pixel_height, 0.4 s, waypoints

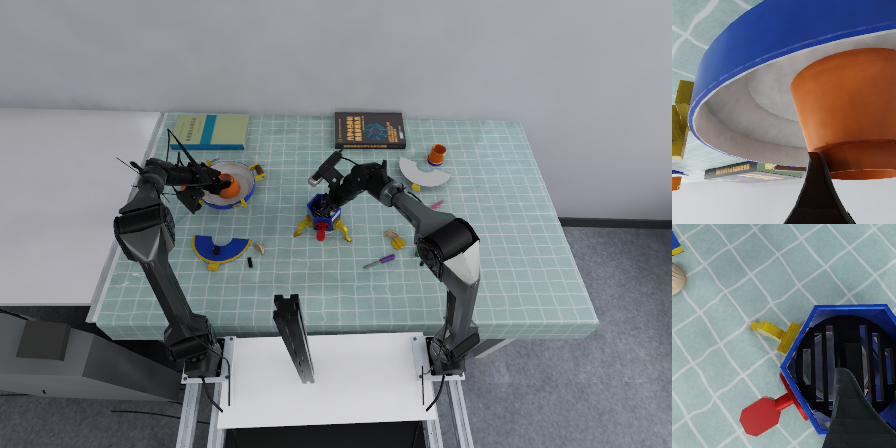R -9 823 580, -42 86 30, 58 0 81, 27. L -340 875 693, 50 71 50, -71 0 71, 47. Camera 968, 1 85 52, 100 -2 0

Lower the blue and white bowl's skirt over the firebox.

R329201146499501501501 L218175125501502501455
